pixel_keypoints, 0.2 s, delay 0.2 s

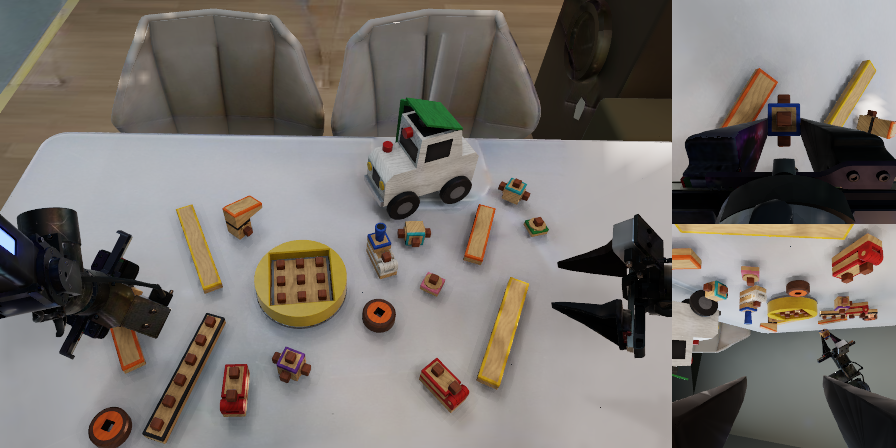R 285 77 621, -84 2 54, -38 70 -60, 61. L -314 105 733, 1 19 98, 40 -90 17, 31. Camera 702, 0 -64 -76

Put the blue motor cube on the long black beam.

R844601500731554502724635498 L227631455280611459278633468
